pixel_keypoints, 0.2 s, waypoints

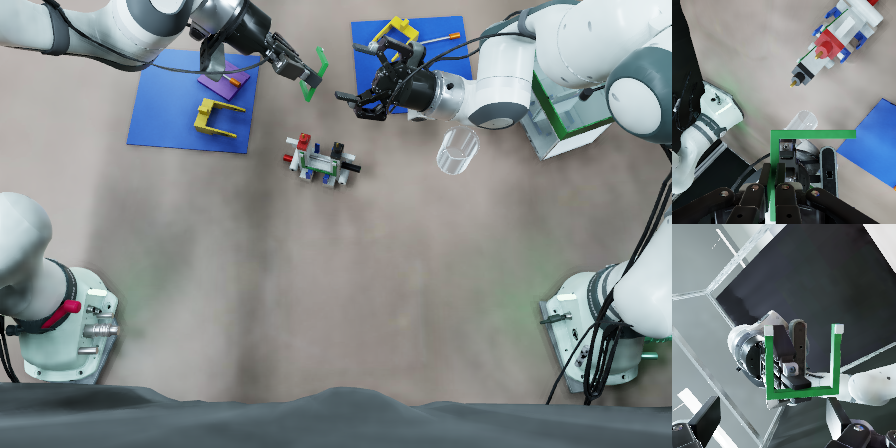R 17 -270 987, -92 -13 -38, -33 79 52, 87. L -44 -255 972, 72 44 53, -19 -62 76, 7. Camera 1146, 1 -29 -96

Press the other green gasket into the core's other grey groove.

R567297512523224513498309514 L420200479479257473480263478
